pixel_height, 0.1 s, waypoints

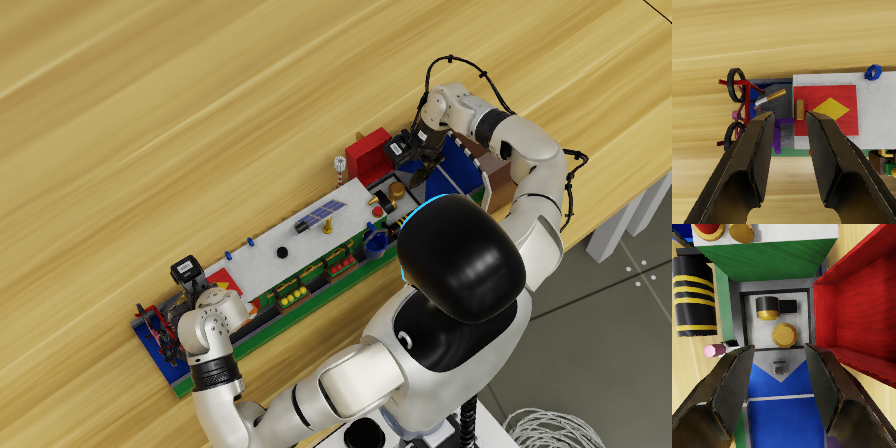R 115 1461 867, -33 92 -22, -54 0 84, 40. L -212 1404 618, -34 81 48, 82 1 57, 24. Camera 1554, 0 88 47, 100 0 0

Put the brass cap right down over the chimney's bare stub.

R406170095501496500501 L194299150500500500499
